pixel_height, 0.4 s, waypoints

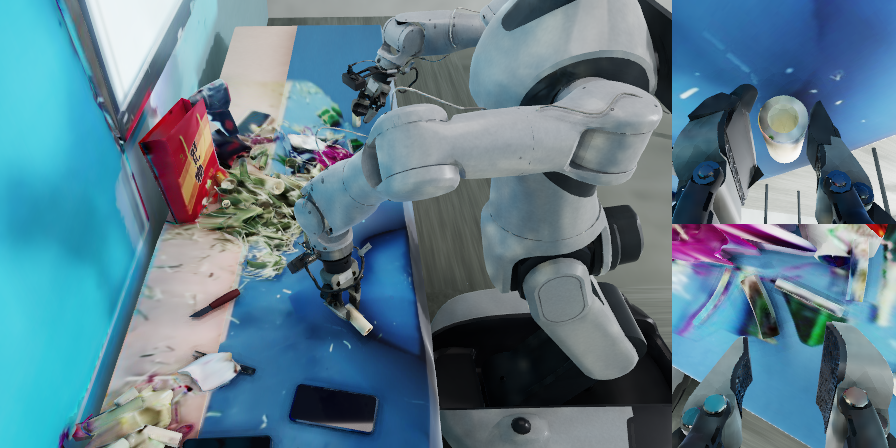R 68 834 1374, -44 86 -28, -53 0 85, 38. L 18 899 732, 17 97 -18, 74 0 68, 25. Camera 942, -1 67 74, 100 1 0

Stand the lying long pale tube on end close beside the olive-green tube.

R363100108505490494505 L344279066538501534490
